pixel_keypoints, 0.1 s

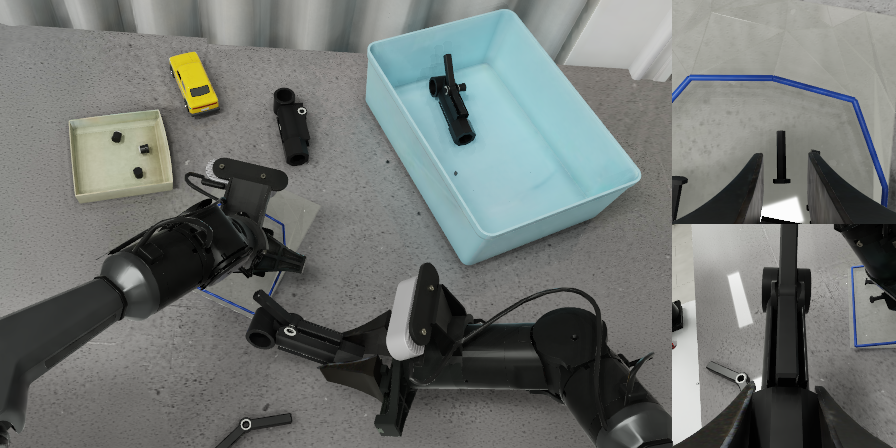R 8 132 635, -90 11 43, 25 -68 69, 30. L -108 27 784, 3 6 100, 96 27 -4, 21. Camera 714, 11 -50 -86

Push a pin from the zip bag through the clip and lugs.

R626696504506715519510691487 L389521498419528500391513498
